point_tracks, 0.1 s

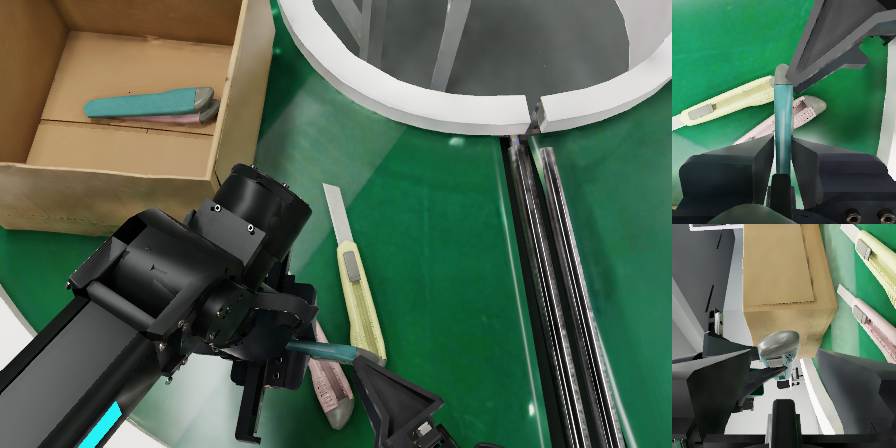R 25 136 574, -59 -73 35, -1 44 90, 52. L -29 112 574, 32 37 87, -15 93 -34, 12. Camera 698, 0 -37 -93
0: (451.6, 491.7, 0.532)
1: (366.4, 365.5, 0.542)
2: (362.4, 384.1, 0.607)
10: (243.4, 315.9, 0.470)
11: (300.5, 366.3, 0.569)
12: (306.3, 331.3, 0.579)

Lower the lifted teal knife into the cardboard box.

0: (469.1, 502.0, 0.528)
1: (391.4, 368.4, 0.544)
2: (380.3, 391.5, 0.606)
10: (203.7, 301.3, 0.449)
11: (271.8, 337.8, 0.555)
12: (276.3, 309.9, 0.561)
